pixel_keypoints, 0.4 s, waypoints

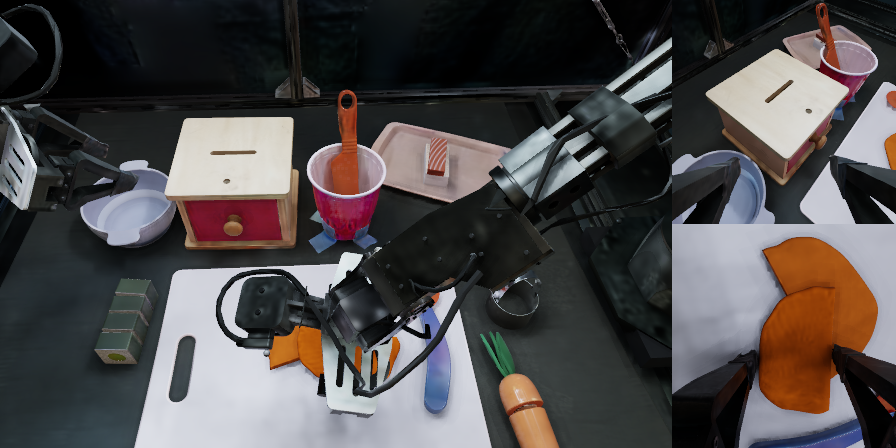R 6 145 550, -19 48 86, 11 -86 50, 59. L -237 -64 528, 64 -3 77, 66 54 -53, 63. Camera 537, 0 -65 -76

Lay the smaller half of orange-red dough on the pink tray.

R531646500502743505509651496 L147396500
